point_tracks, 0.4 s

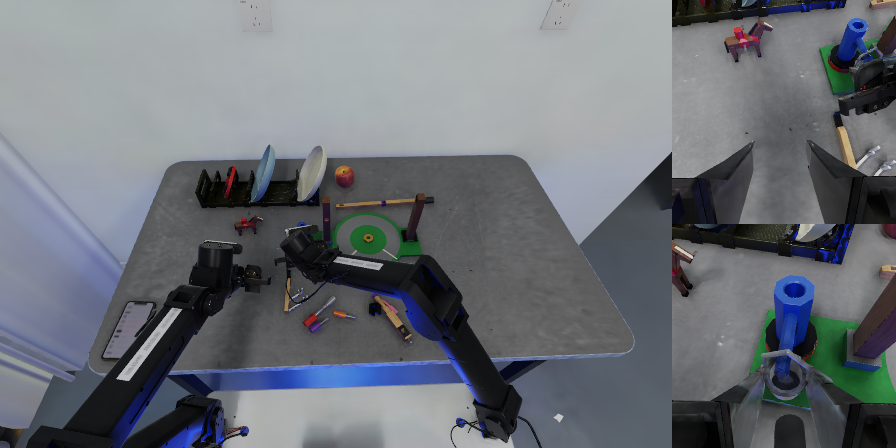R -91 70 948, -20 -17 96, 97 -17 17, 31. L -227 114 795, 3 -8 100, 100 10 -2, 40. Camera 832, 1 -63 -78
0: (309.5, 260.1, 0.832)
1: (295.5, 250.2, 0.944)
2: (312.9, 246.9, 0.953)
10: (223.5, 284.2, 0.676)
11: (254.2, 272.5, 0.795)
12: (229.4, 270.0, 0.796)

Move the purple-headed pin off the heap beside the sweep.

0: (309.3, 259.4, 0.841)
1: (300.2, 249.0, 0.955)
2: (307.0, 247.6, 0.958)
10: (223.5, 284.0, 0.676)
11: (254.4, 272.4, 0.795)
12: (229.3, 269.9, 0.796)
